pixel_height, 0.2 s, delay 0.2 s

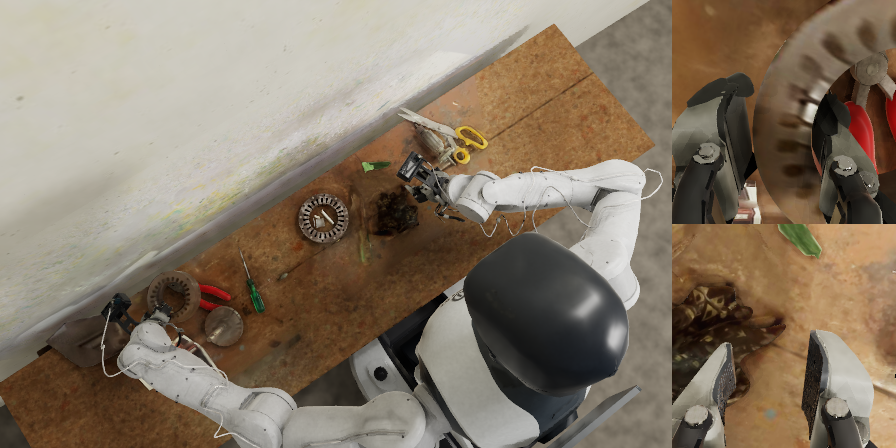R 204 1335 333, -52 78 35, 56 0 83, 39. L -463 1392 -8, -19 92 35, 61 -17 77, 31. Camera 1456, 0 99 16, 100 0 0

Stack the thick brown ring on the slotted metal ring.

R413181121500500500501 L169304073502503502469
